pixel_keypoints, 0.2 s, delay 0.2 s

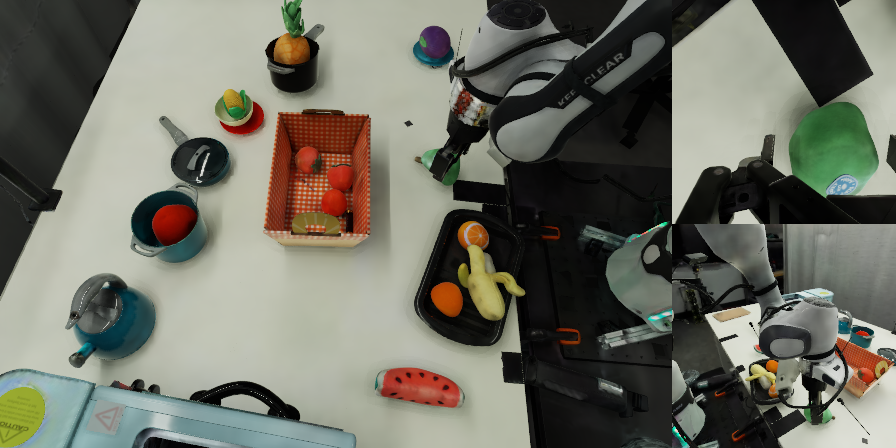R 229 -119 862, -1 45 89, -64 68 -35, 82. Camera 748, 2 -46 -89

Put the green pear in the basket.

R624356515620391512595436513
